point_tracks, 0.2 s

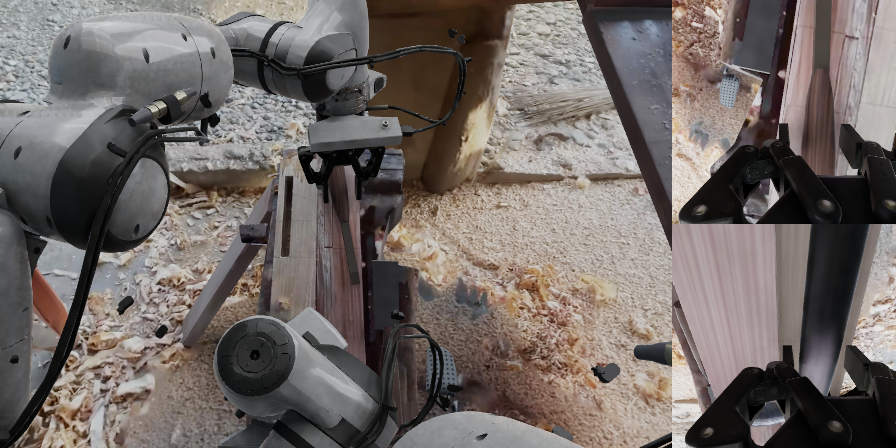R -67 236 863, 0 36 93, -100 -2 1, 52. L 10 -50 1070, 2 78 62, -99 11 -10, 51. Camera 945, 0 -60 -80
0: (279.2, 387.5, 0.751)
1: (313.4, 398.7, 0.863)
2: (260.3, 397.3, 0.864)
10: (340.5, 131.7, 0.996)
11: (320.8, 196.3, 1.067)
12: (362.7, 191.9, 1.074)

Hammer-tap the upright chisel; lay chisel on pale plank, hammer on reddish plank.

0: (279.1, 387.7, 0.751)
1: (298.4, 398.4, 0.863)
2: (275.2, 397.8, 0.864)
10: (336.4, 132.3, 0.993)
11: (329.2, 195.1, 1.067)
12: (347.3, 193.3, 1.070)
